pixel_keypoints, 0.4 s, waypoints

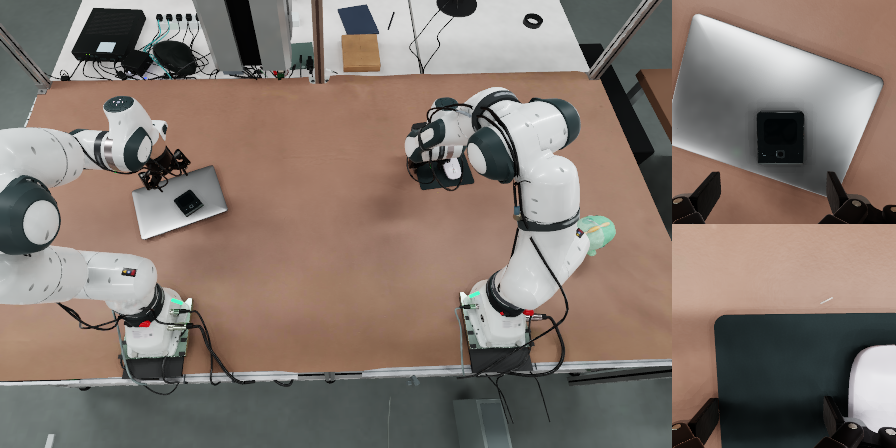R 345 -205 1444, 4 43 90, 99 -15 3, 90. L -525 -134 1226, 0 44 90, 74 -60 30, 89. Camera 1208, 1 -44 -90

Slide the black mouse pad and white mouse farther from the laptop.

R608390503587421503615415503 L324406500355423501324454499
